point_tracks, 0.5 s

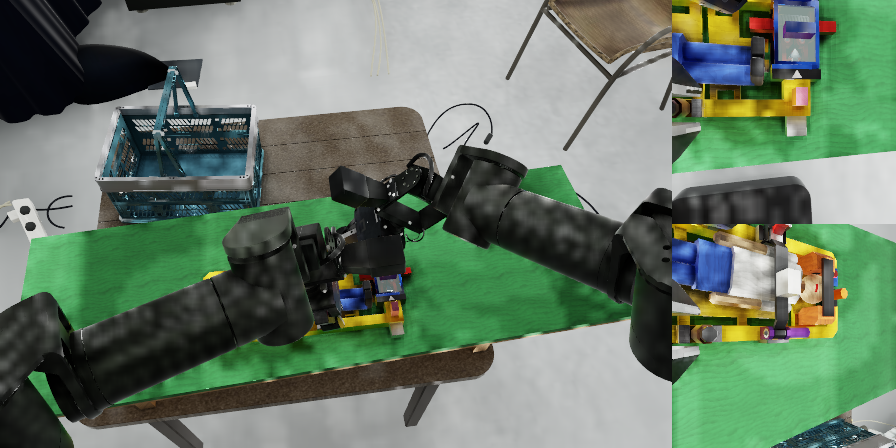R 1 52 856, -67 47 58, -12 -83 55, 25. L -4 136 790, 23 51 83, 11 83 -54, 20. Camera 937, 0 -55 -84
0: (390.1, 220.9, 0.787)
1: (338.4, 267.9, 0.844)
2: (335.2, 244.3, 0.869)
10: (311.8, 280.8, 0.691)
11: (334.5, 326.8, 0.779)
12: (331.7, 302.4, 0.801)

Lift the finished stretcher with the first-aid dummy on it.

0: (407.8, 186.1, 0.746)
1: (353.0, 242.3, 0.798)
2: (348.0, 210.3, 0.831)
10: (303.5, 265.3, 0.629)
11: (330.0, 324.2, 0.712)
12: (325.4, 284.6, 0.745)
